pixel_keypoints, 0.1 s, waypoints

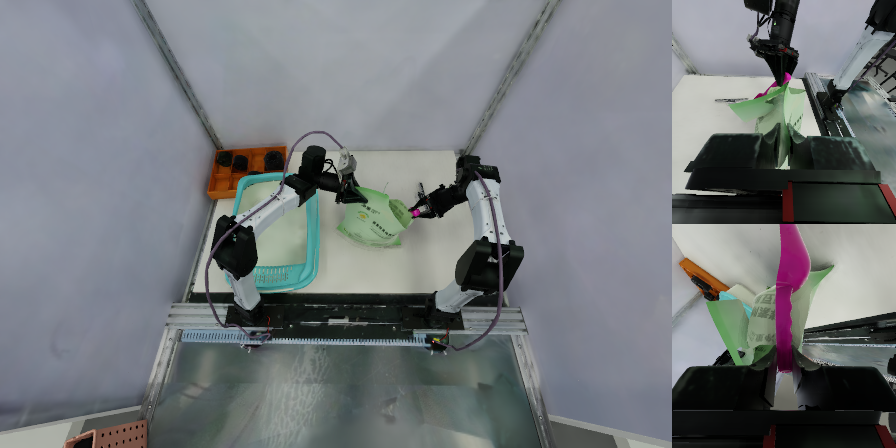R 259 -39 865, -49 24 84, 46 89 2, 20. L 90 -84 836, 98 20 2, -15 79 -59, 11. Camera 970, -3 -49 -87

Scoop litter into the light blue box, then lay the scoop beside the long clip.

R605468492572486483575494483 L491448504528463508529455501
